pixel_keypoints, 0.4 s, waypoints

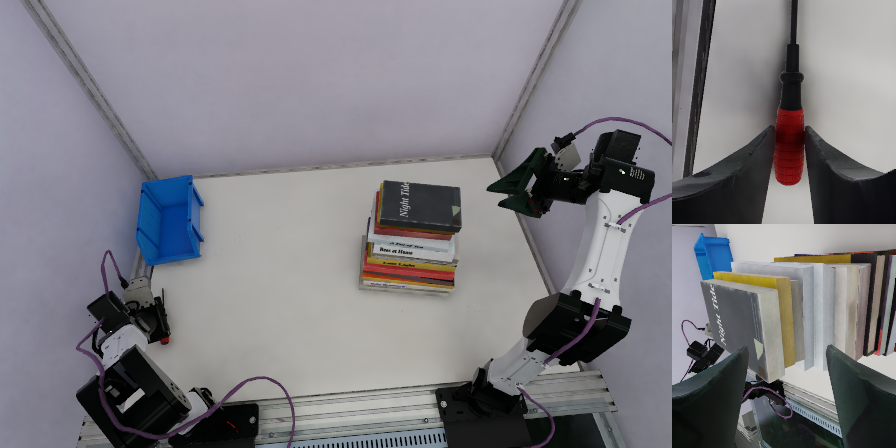R 346 -64 788, -57 -21 80, 63 51 59, 56. L -452 267 972, -16 -1 99, 95 -27 15, 20. Camera 976, -2 -54 -84

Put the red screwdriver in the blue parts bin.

R722468500657440502668468498 L304668459325645462318648466
